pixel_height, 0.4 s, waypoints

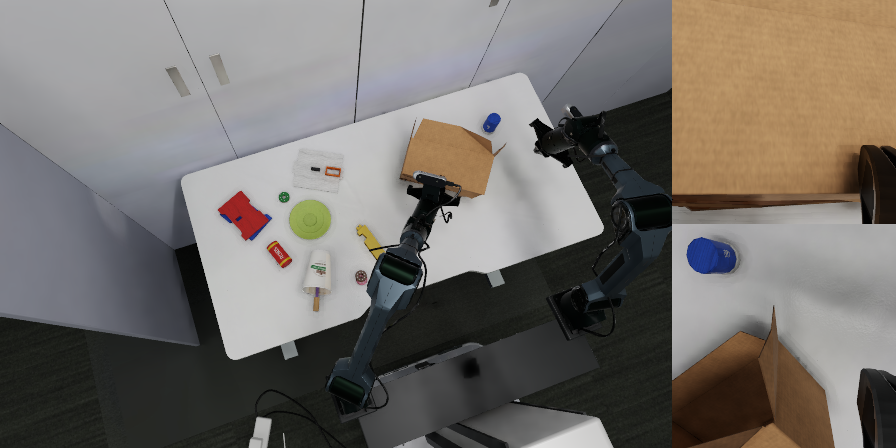R 545 1213 563, -4 97 24, 63 21 -75, 0. L 295 1302 506, 41 46 79, 91 -24 -34, 0. Camera 1455, 0 96 28, 100 0 0

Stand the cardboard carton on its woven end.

R539149242500500500500 L434201129499500502500
